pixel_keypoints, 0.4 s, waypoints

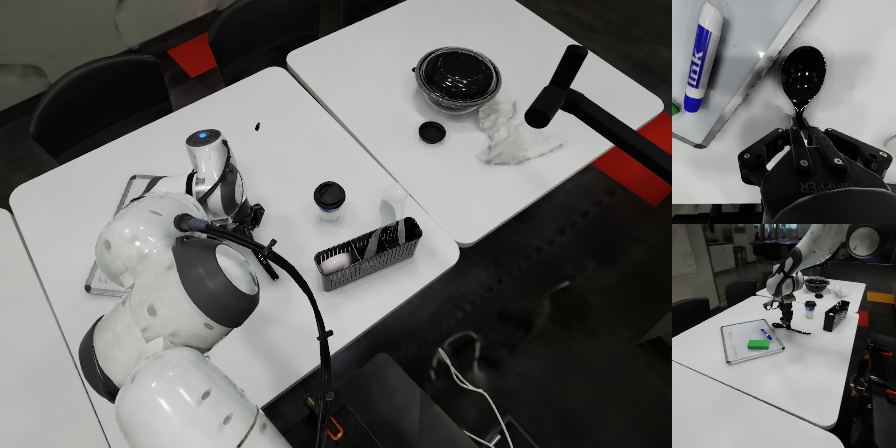R -229 36 1111, 9 60 80, 81 -51 30, 12. Camera 998, 0 -50 -86

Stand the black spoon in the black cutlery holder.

R410433355413484377421477375
